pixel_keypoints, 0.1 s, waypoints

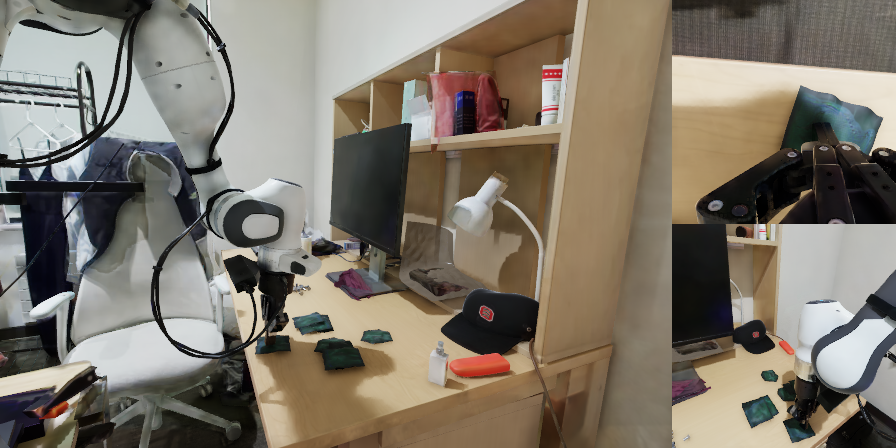R -144 252 716, -13 97 18, -45 -23 86, 0. Camera 390, 2 -99 -16

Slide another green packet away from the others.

R458562554452637558451633549
